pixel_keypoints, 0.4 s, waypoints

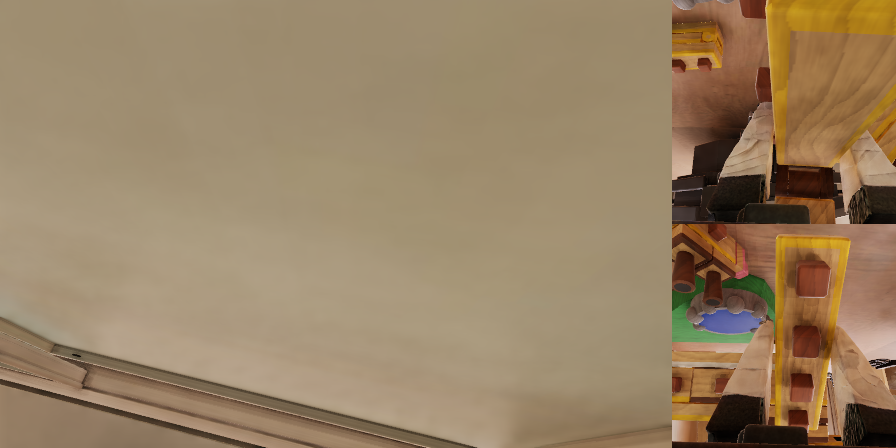R -138 9 903, 53 34 78, 6 -93 37, 31. L -40 46 862, -7 0 100, -99 -9 -7, 31. Camera 952, 0 -46 -89

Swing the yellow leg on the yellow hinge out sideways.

R379472498423533494427483501 L480546500472538501483540499
